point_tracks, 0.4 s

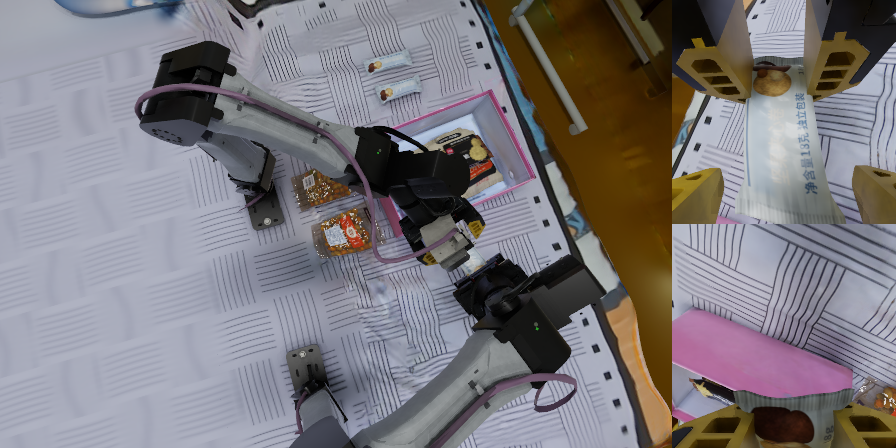R 246 84 634, 13 -20 97, -76 60 23, 30. L 205 36 639, 64 61 47, -76 60 26, 66. Camera 804, 0 -16 -99
0: (501.4, 301.3, 0.518)
1: (492.7, 264.6, 0.629)
2: (467.8, 281.4, 0.640)
10: (417.9, 200.1, 0.583)
11: (434.5, 259.0, 0.650)
12: (476.4, 230.0, 0.628)

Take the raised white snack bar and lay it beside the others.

0: (501.3, 301.5, 0.518)
1: (491.6, 265.5, 0.629)
2: (469.0, 280.7, 0.639)
10: (423.1, 203.1, 0.587)
11: (440.7, 259.1, 0.655)
12: (477.4, 233.4, 0.637)
